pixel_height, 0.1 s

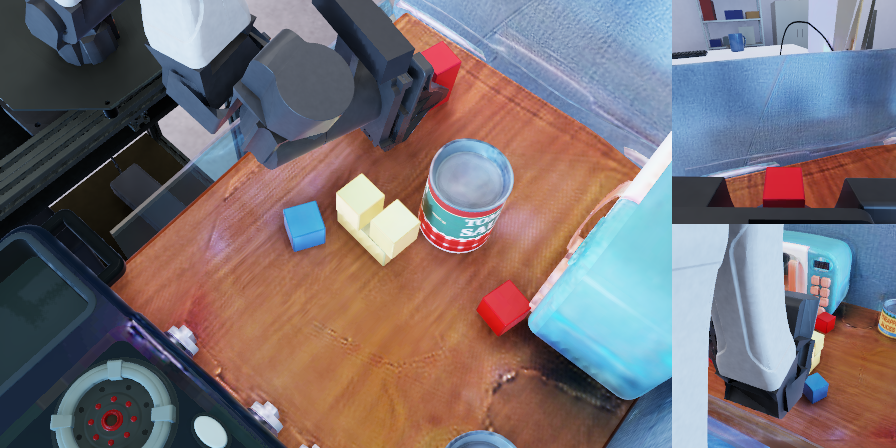R 89 527 415, 81 14 57, 57 6 -82, 26. Camera 552, 0 89 45, 100 0 0

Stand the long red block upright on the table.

R433088026497503493474
